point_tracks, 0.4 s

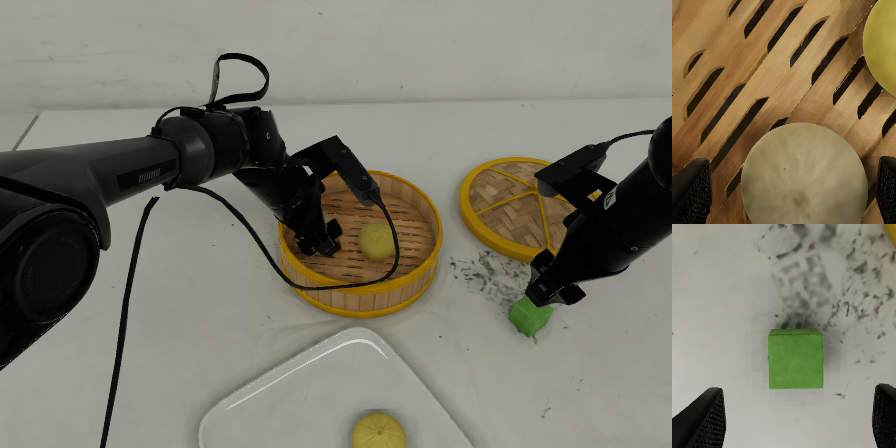R 242 60 530, -13 52 84, 82 -42 38, 61. L -24 3 655, 31 39 86, 48 72 -50, 69. Camera 526, -1 -69 -72
0: (627.0, 221.6, 0.429)
1: (532.8, 296.9, 0.515)
2: (580.4, 262.4, 0.546)
10: (281.8, 185.0, 0.551)
11: (334.2, 250.7, 0.633)
12: (303.4, 202.9, 0.678)

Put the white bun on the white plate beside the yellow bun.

0: (626.8, 221.9, 0.429)
1: (533.0, 296.7, 0.515)
2: (579.9, 262.7, 0.545)
10: (282.8, 186.2, 0.552)
11: (334.7, 251.3, 0.634)
12: (304.6, 204.8, 0.678)
